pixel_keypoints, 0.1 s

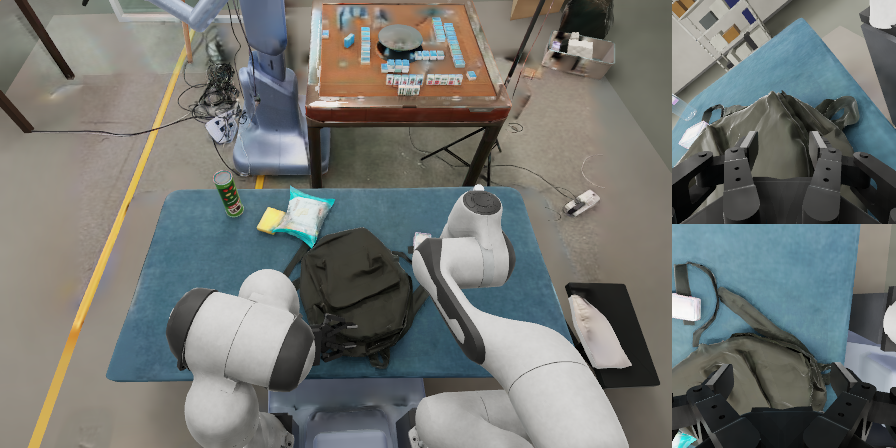R 274 134 995, 1 54 84, 5 84 -54, 85. L 43 328 1136, 89 6 44, -8 100 2, 46. Camera 1226, 0 -54 -84

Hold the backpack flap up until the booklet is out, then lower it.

L477670504514683505515649505
